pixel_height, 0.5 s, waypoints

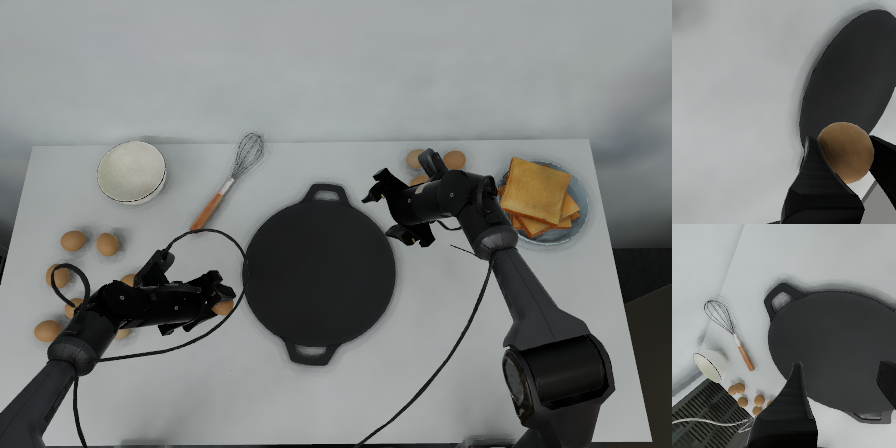R 67 834 344, -48 85 21, 57 48 -67, 64. L -212 879 203, 48 84 24, 69 -53 49, 41. Camera 985, -1 93 36, 100 1 0

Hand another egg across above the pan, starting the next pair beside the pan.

R316248156438522536499 L279266119533530482495
